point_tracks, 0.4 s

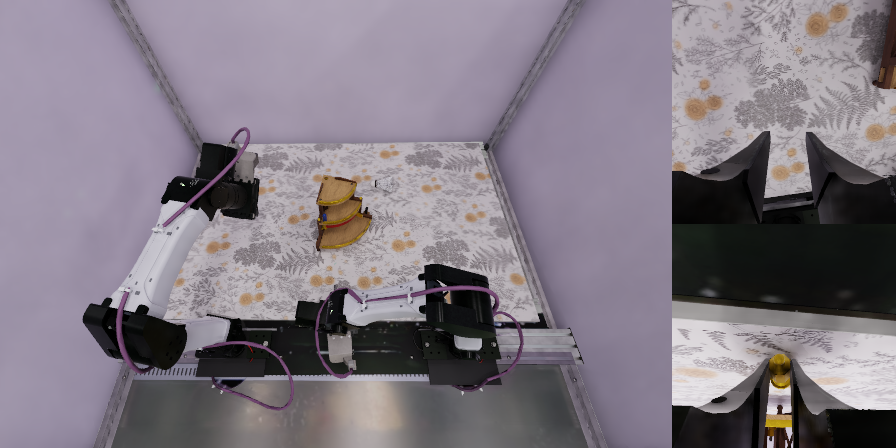R 5 235 845, 0 30 96, -99 11 -3, 16. L -227 -35 765, 12 -7 99, 98 15 -11, 29. Camera 858, -2 -51 -86
0: (337.8, 303.1, 0.730)
1: (343.7, 303.9, 0.845)
2: (331.5, 305.3, 0.844)
10: (227.8, 212.0, 0.647)
11: (258.9, 212.2, 0.763)
12: (241.1, 209.5, 0.768)

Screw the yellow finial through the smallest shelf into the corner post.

0: (338.8, 301.2, 0.716)
1: (342.2, 302.9, 0.830)
2: (335.3, 303.7, 0.830)
10: (227.7, 212.1, 0.647)
11: (259.0, 212.3, 0.763)
12: (241.0, 209.5, 0.768)
